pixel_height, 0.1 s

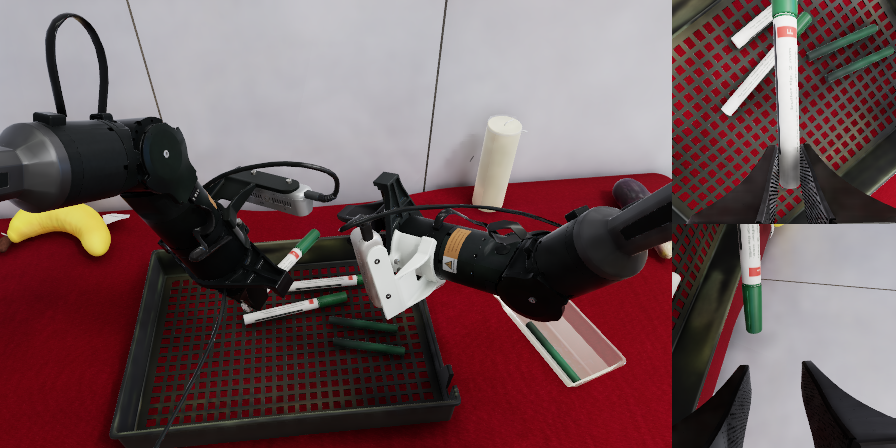R 10 425 444, -74 29 61, -26 -96 13, 31. L -106 449 364, 27 95 14, 83 -16 -53, 13. Camera 570, -2 69 73, 100 3 0

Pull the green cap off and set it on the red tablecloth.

R354227146500500500501 L264283134500506492487
